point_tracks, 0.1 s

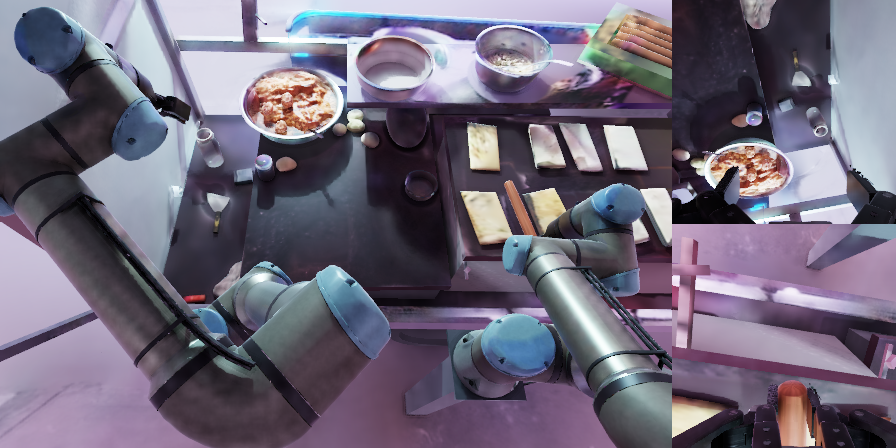R 508 62 998, -1 32 95, -99 13 -5, 24. L -347 -221 787, -1 1 100, -98 -20 -1, 88. Camera 1289, -1 -49 -87
0: (563.1, 234.5, 0.885)
1: (545.0, 247.3, 1.000)
2: (528.4, 249.5, 0.997)
10: (131.2, 93.1, 0.667)
11: (135.5, 107.9, 0.787)
12: (188.4, 118.9, 0.788)

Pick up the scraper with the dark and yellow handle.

0: (563.1, 234.5, 0.884)
1: (540.5, 247.8, 0.999)
2: (532.9, 248.8, 0.998)
10: (127.6, 92.3, 0.700)
11: (133.4, 104.1, 0.820)
12: (181.6, 123.0, 0.820)
